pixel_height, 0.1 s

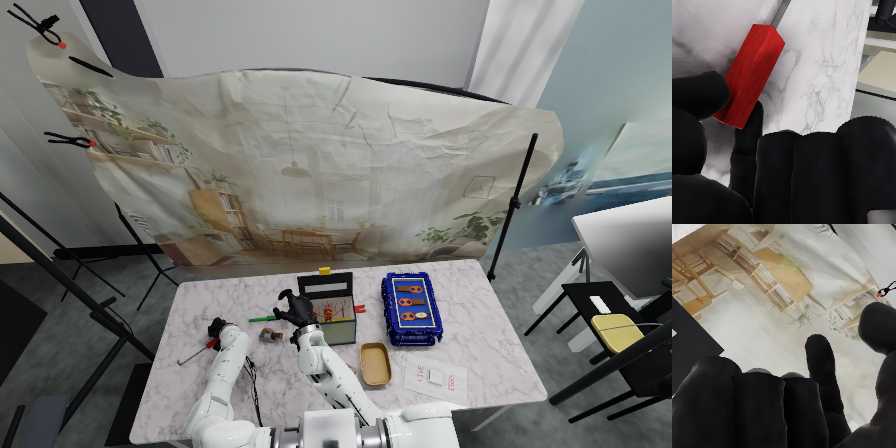R -217 944 547, -97 10 22, -23 -1 -97, 28, tips -17 -137 197, -5 -169 191, -30 -137 94, -13 -136 82, 2 -128 80. L -554 1329 595, -37 88 -29, -63 0 77, 16, tips -27 155 183, -18 167 177, -29 139 86, -18 136 76, 1 131 70. Camera 1337, -1 71 70, 100 2 0

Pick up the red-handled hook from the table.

R278304393500500500504t500500500i500500500 L217337036499500500484t499499501i500500500l500500500
